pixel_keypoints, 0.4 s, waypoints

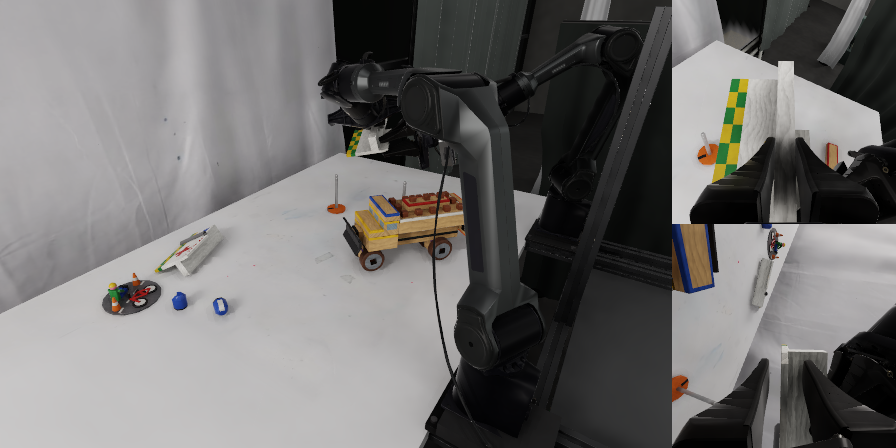R 112 -169 880, -94 34 4, -30 -76 -58, 26. L 87 -223 898, 35 7 93, 94 -10 -34, 16. Camera 497, 0 -88 -47

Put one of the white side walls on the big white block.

R604355500553389491550377508 L523321500544348503534350497
